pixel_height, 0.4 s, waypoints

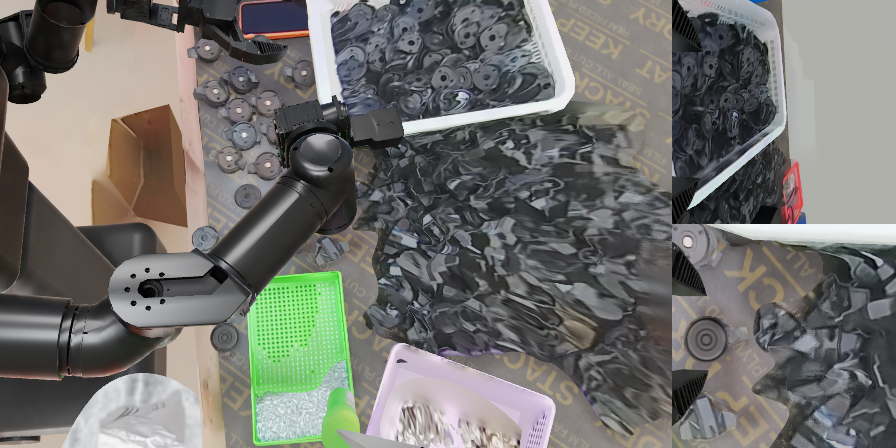R -26 1029 444, 1 100 1, 25 1 -97, 61. L -55 862 642, 96 26 -7, -7 0 -100, 94. Camera 1071, 0 93 36, 100 0 0

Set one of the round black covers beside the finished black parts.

R320195036500501502499
